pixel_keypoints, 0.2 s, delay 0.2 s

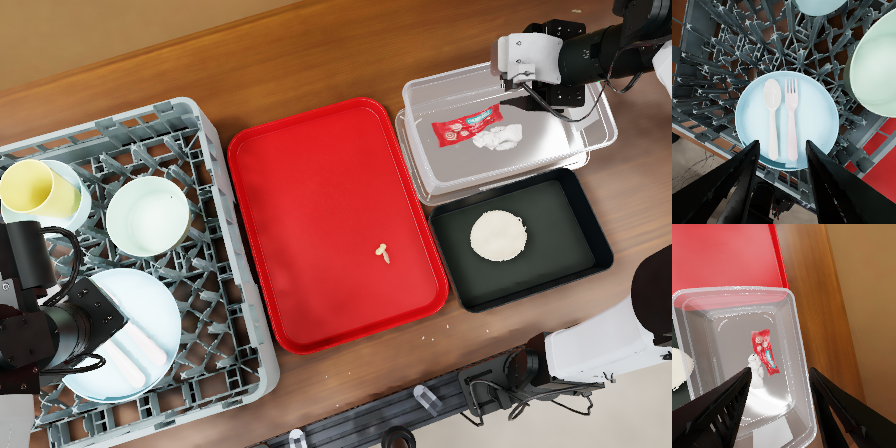R 245 -203 613, -46 -8 88, -4 -99 -11, 60. L -306 125 539, -25 14 96, 70 -66 28, 50. Camera 751, -1 -22 -97

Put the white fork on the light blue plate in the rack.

done
